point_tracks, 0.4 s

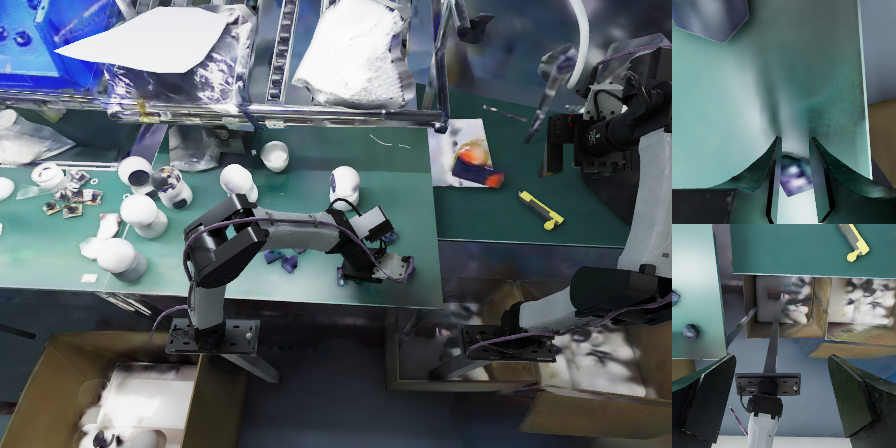R 446 -103 692, 2 2 100, 100 2 -2, 87. L 65 134 916, 40 56 72, -32 83 -46, 26. Camera 886, -1 -49 -87
0: (613.6, 158.1, 0.573)
1: (538.8, 170.1, 0.694)
2: (594.9, 170.9, 0.691)
10: (343.1, 252.9, 0.830)
11: (358.7, 284.5, 0.906)
12: (363.9, 268.5, 0.927)

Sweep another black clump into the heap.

0: (613.6, 158.1, 0.572)
1: (538.8, 170.2, 0.693)
2: (594.8, 170.9, 0.691)
10: (339.6, 254.9, 0.827)
11: (354.4, 287.5, 0.902)
12: (360.5, 271.6, 0.923)
